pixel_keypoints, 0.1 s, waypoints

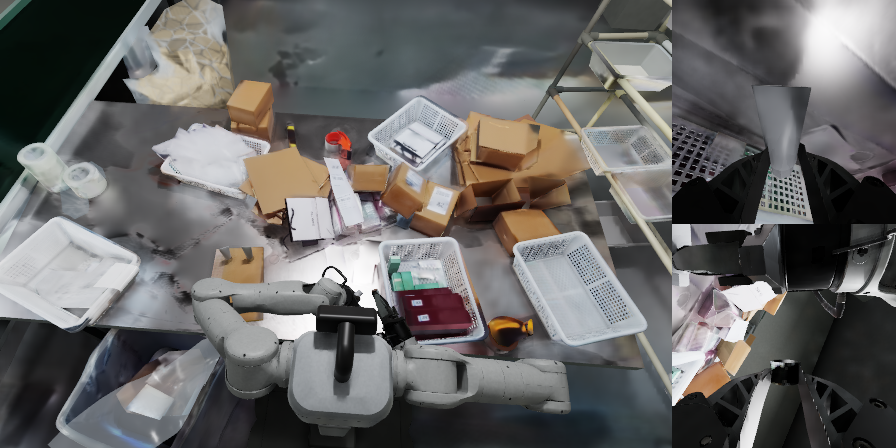R 129 224 1146, -44 -80 41, -42 -23 -88, 25. L 70 259 1293, 44 16 88, -69 -57 45, 27. Camera 1305, 2 -54 -84

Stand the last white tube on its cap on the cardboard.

R559657499541606490539604509 L500604475519603465521610472
